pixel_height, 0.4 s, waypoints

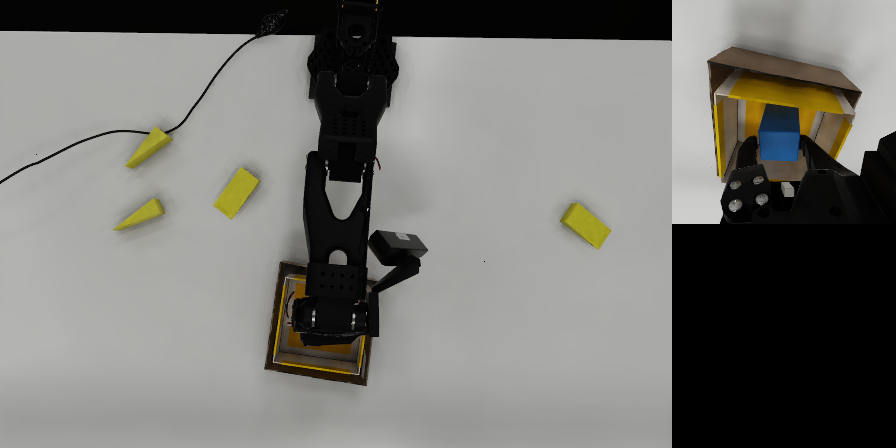R -7 672 -100, -1 98 -18, 100 1 1, 36. Camera 738, 1 100 2, 100 -1 0

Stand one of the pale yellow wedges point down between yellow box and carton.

R351322101492497500513
